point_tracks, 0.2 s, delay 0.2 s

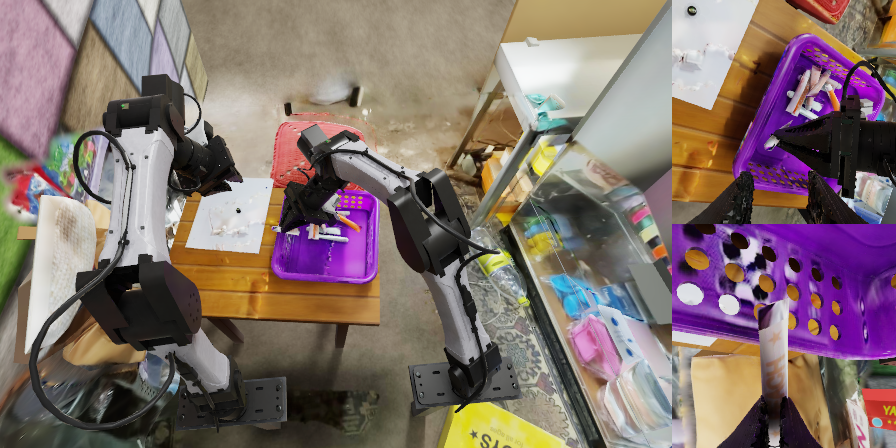R -112 7 874, -64 64 43, 44 76 -48, 8. L -197 -81 756, 35 22 91, 83 -52 -19, 29. Camera 855, -1 -50 -87
0: (318.8, 190.3, 0.823)
1: (282.3, 222.6, 0.880)
2: (287.1, 232.2, 0.867)
10: (188.8, 158.2, 0.646)
11: (242.2, 174.4, 0.751)
12: (222.1, 188.5, 0.760)

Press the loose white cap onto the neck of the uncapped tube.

0: (309.0, 204.6, 0.799)
1: (287.2, 240.2, 0.877)
2: (291.4, 247.6, 0.867)
10: (174.7, 156.0, 0.645)
11: (231.0, 172.1, 0.749)
12: (210.7, 186.0, 0.760)
